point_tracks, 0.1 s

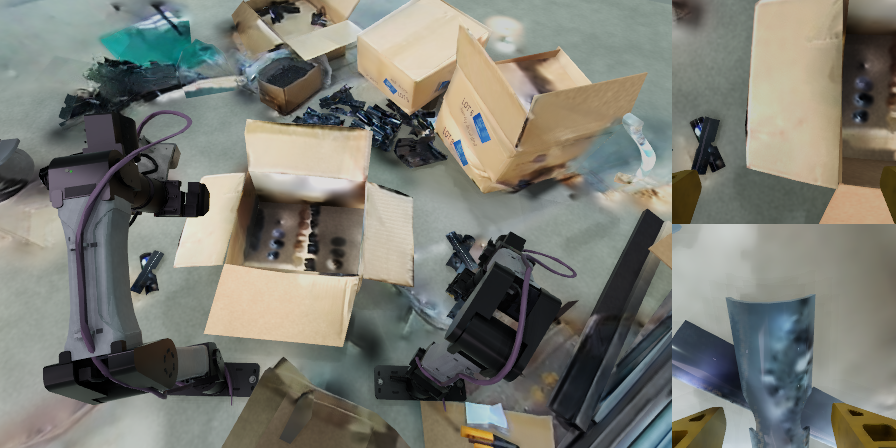R 325 196 872, -2 51 86, 76 57 -33, 55. L -314 -42 673, -2 7 100, 100 1 2, 94. Camera 869, 1 -51 -86
0: (483.7, 284.9, 0.769)
1: (452.7, 292.8, 0.884)
2: (478.8, 312.0, 0.860)
10: (140.0, 192.7, 0.553)
11: (203.5, 202.7, 0.674)
12: (143.8, 202.0, 0.672)

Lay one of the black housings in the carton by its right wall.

0: (483.7, 284.9, 0.769)
1: (458.4, 297.0, 0.879)
2: (472.8, 307.6, 0.865)
10: (138.2, 193.4, 0.557)
11: (201.0, 204.0, 0.678)
12: (141.4, 201.4, 0.675)
